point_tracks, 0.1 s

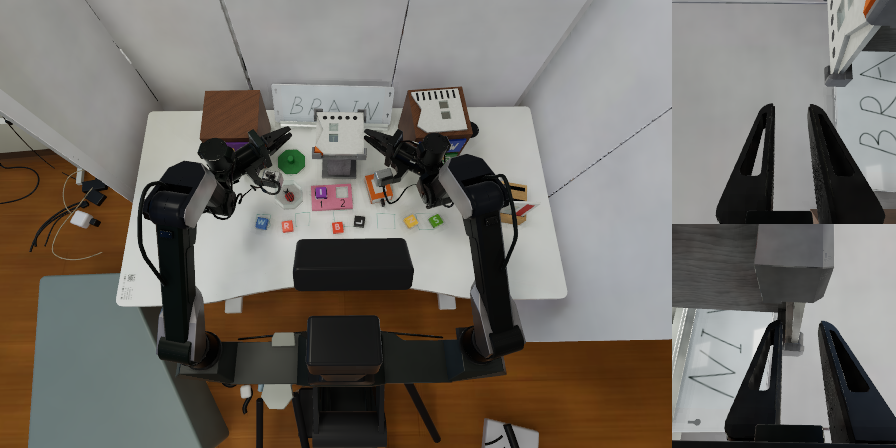R 86 -228 952, -83 -51 22, -5 -34 -94, 27. L -123 -220 897, 80 -57 18, 0 31 95, 25. Camera 983, 0 -32 -95
0: (409.7, 157.7, 0.925)
1: (368.8, 141.1, 0.974)
2: (369.5, 130.9, 0.930)
10: (244.0, 160.4, 0.874)
11: (286.8, 138.9, 0.918)
12: (284.4, 128.9, 0.875)

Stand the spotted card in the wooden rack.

0: (406.9, 156.8, 0.928)
1: (366.1, 140.5, 0.977)
2: (366.7, 130.5, 0.933)
10: (244.0, 160.4, 0.874)
11: (286.8, 138.8, 0.917)
12: (284.4, 129.1, 0.876)
